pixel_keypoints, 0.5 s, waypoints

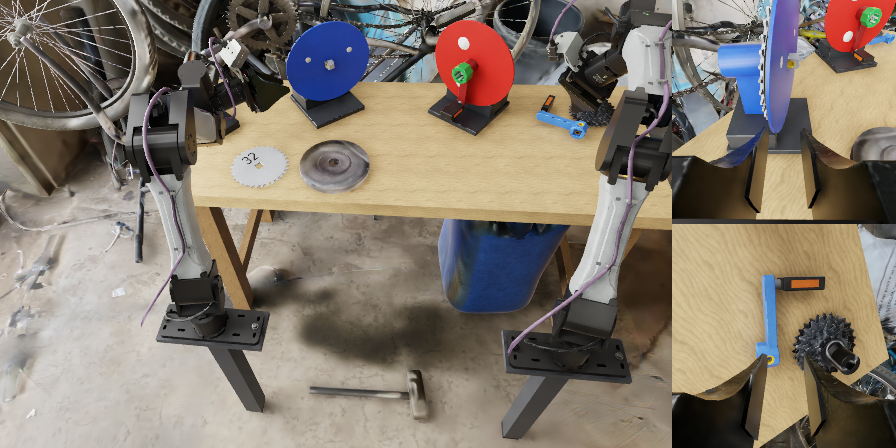R 528 -268 1070, -22 13 97, 54 -81 23, 35. L -125 -313 1109, 86 -47 20, 50 66 -56, 31. Camera 1332, -6 -62 -78

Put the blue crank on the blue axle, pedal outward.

R776292519729344514740313518 L397327500451302498439283502
